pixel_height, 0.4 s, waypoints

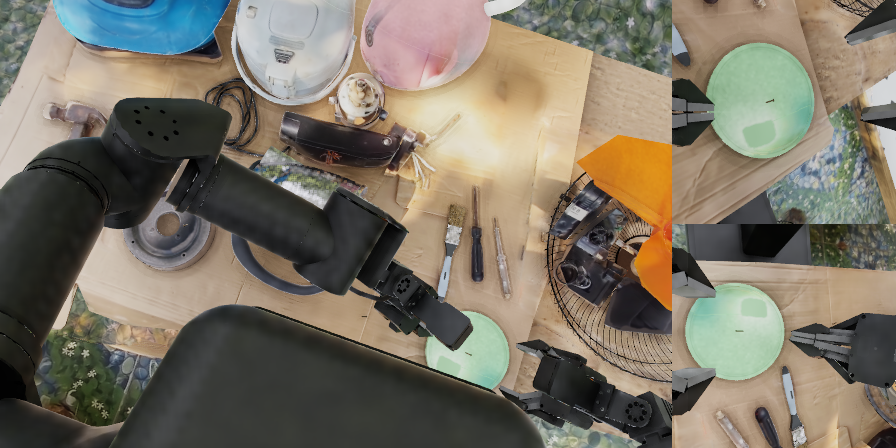R 274 833 -74, -47 85 22, 42 0 91, 61. L 150 897 -8, 44 81 -37, -65 0 -76, 2. Camera 942, 0 98 18, 100 0 0

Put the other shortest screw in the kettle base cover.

R517370109500500500501 L429326057500500499498
